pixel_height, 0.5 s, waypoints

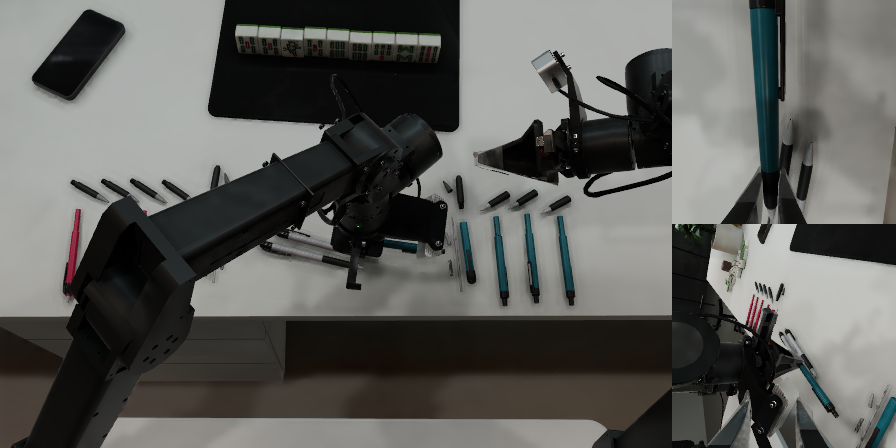R 180 678 349, -87 47 11, 48 82 30, 29. L 33 806 305, 2 100 4, -16 4 -99, 10. Camera 850, 0 93 37, 100 0 0

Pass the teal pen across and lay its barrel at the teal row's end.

R450175163502489499501 L358210098550533466490
